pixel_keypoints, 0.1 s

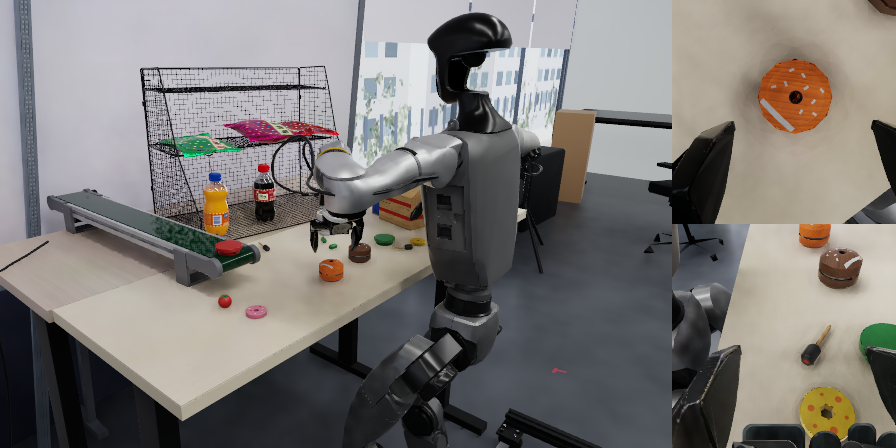R 214 -8 1226, -62 55 -56, -75 -21 63, 67. L -4 46 1022, -9 73 68, 98 -5 18, 70. Camera 443, 1 -95 -32

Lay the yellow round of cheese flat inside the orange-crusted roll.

R618448511605498523577486527 L503466501518531502477535502
